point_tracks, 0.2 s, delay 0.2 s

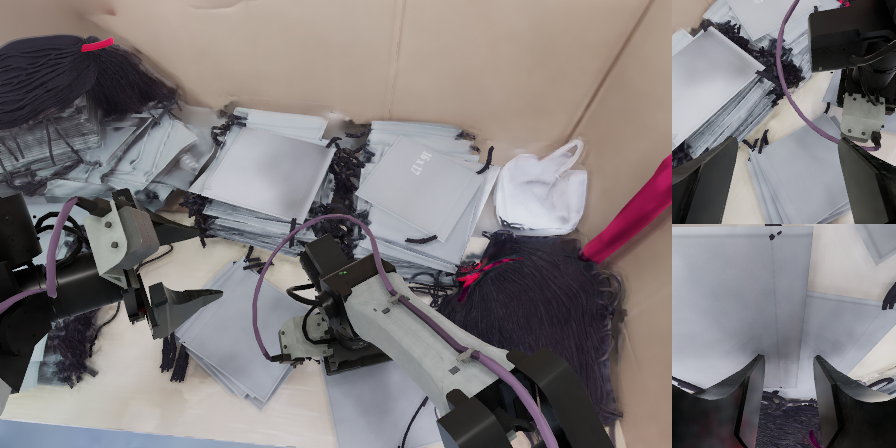R 62 190 691, 2 51 86, -22 -84 50, 40. L -162 45 511, 84 -26 48, 45 83 -34, 81. Camera 705, 0 -53 -85
0: (380.0, 318.5, 0.588)
1: (379.7, 360.9, 0.676)
2: (369.8, 324.4, 0.706)
10: (87.2, 296.2, 0.454)
11: (215.0, 299.9, 0.494)
12: (185.9, 226.6, 0.528)

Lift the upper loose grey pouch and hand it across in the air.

0: (380.4, 318.3, 0.589)
1: (376.5, 348.3, 0.687)
2: (373.2, 336.1, 0.697)
10: (87.2, 296.2, 0.454)
11: (215.1, 300.2, 0.494)
12: (185.8, 226.2, 0.528)
